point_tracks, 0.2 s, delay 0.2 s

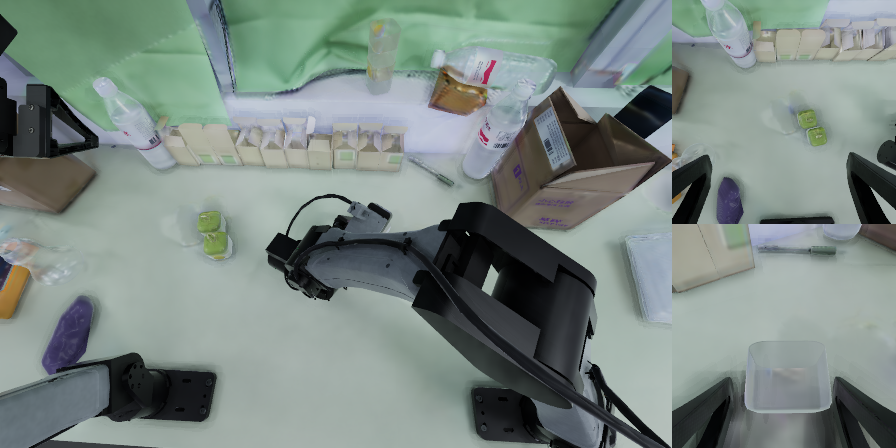R 73 16 585, 53 -40 75, 80 52 -29, 71. L -333 -99 330, 6 -3 100, 100 4 -6, 98. Camera 548, -2 -45 -89
0: (341.9, 261.2, 0.495)
1: (353.8, 220.1, 0.598)
2: (391.6, 243.9, 0.572)
10: (-132.8, 93.2, 0.210)
11: (92.7, 138.6, 0.326)
12: (-4.4, 136.5, 0.333)

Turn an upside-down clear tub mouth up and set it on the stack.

0: (364.0, 223.0, 0.457)
1: (357.1, 214.4, 0.584)
2: (397.0, 238.1, 0.558)
10: (-133.2, 93.1, 0.210)
11: (92.8, 138.4, 0.326)
12: (-4.4, 136.3, 0.333)
